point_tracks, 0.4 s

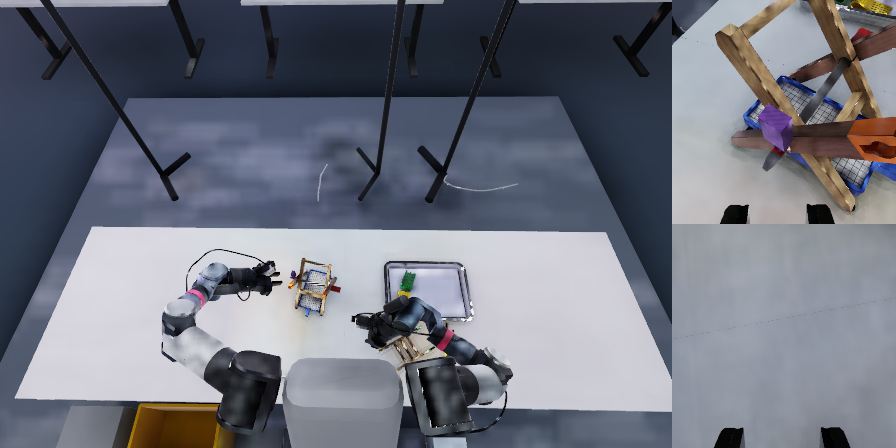R 120 407 1278, -46 49 74, 18 -77 61, 35. L -220 210 1342, 78 7 62, 33 80 -50, 24. Camera 1400, -1 -53 -85
0: (387.3, 326.2, 1.189)
1: (367.8, 342.4, 1.261)
2: (369.6, 327.9, 1.295)
10: (249.6, 279.6, 1.267)
11: (280.2, 283.7, 1.331)
12: (277.4, 273.6, 1.353)

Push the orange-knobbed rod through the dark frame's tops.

0: (372.6, 344.8, 1.192)
1: (350.8, 359.1, 1.259)
2: (352.2, 343.6, 1.292)
10: (249.7, 279.6, 1.267)
11: (280.2, 283.6, 1.331)
12: (277.5, 273.6, 1.352)
